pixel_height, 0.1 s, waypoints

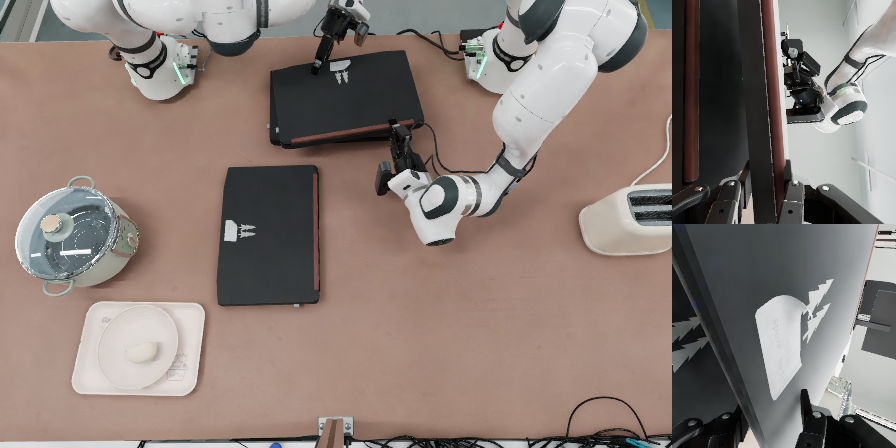R -78 954 817, -43 43 -80, 3 -87 -48, 44. L 137 939 619, -28 7 96, 3 -100 8, 29. Camera 1052, -2 94 34, 100 2 0

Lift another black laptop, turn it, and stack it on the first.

R311065092501512509465 L380122100503508502471
